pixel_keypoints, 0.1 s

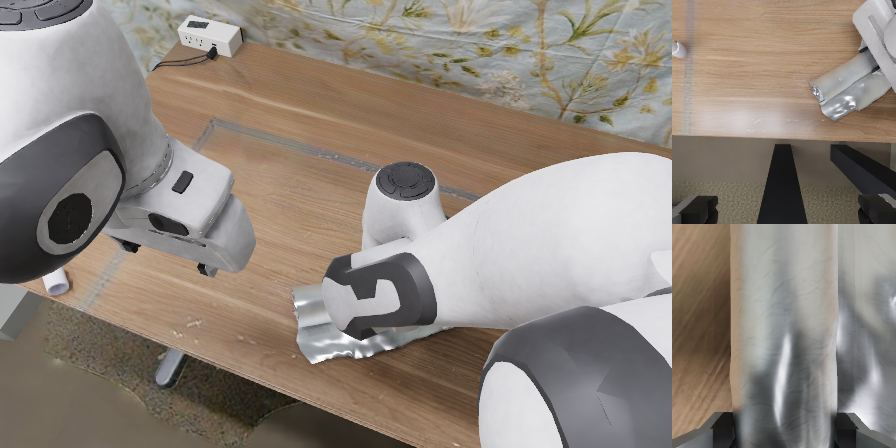R 82 99 813, 0 54 84, 22 82 -52, 46. L -176 30 519, 0 56 83, 95 26 -18, 78. Camera 773, 0 -54 -84

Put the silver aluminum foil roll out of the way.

R579532449564565454575615457
